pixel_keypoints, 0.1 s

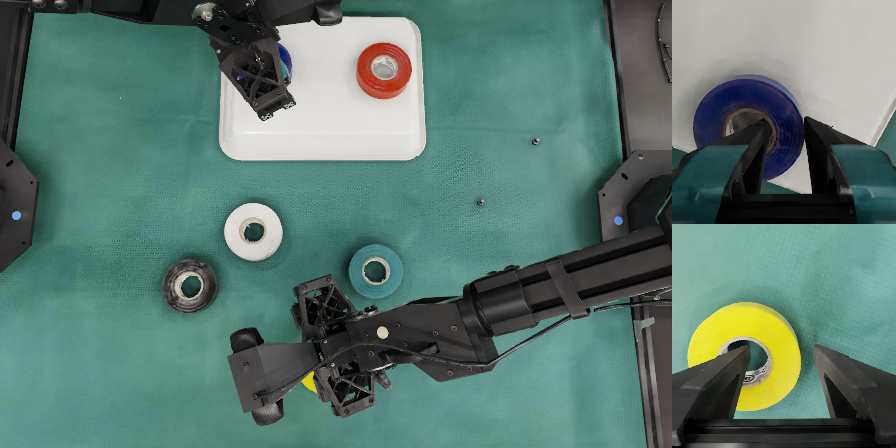R -24 156 636, -27 25 93, -32 -93 16, 40. L -85 -190 662, 20 9 98, 40 90 -16, 24. Camera 678, 3 -19 -98

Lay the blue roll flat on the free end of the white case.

R509676502485696506478665498 L401230503445318501427262504
